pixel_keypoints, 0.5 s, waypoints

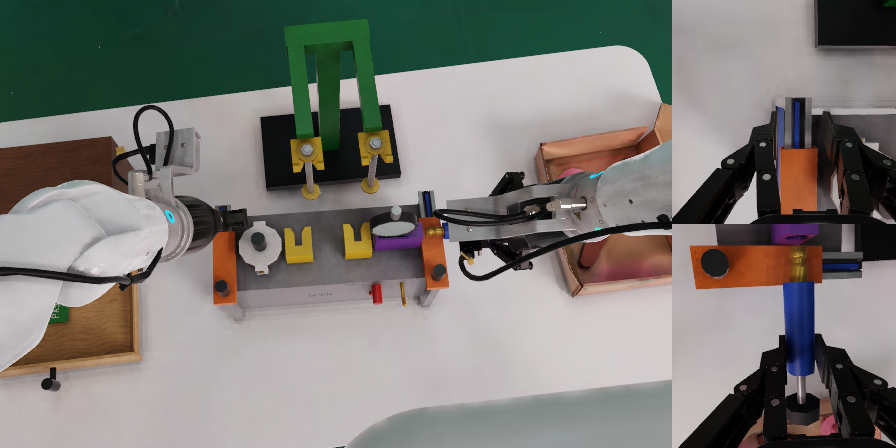R 196 5 871, -22 10 97, -7 -99 8, 23. L -156 -6 897, 10 -5 99, 99 -12 -11, 36. Camera 980, 0 -34 -94

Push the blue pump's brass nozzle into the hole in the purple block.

R689492500645517501645495499 L359501501394494503380496498
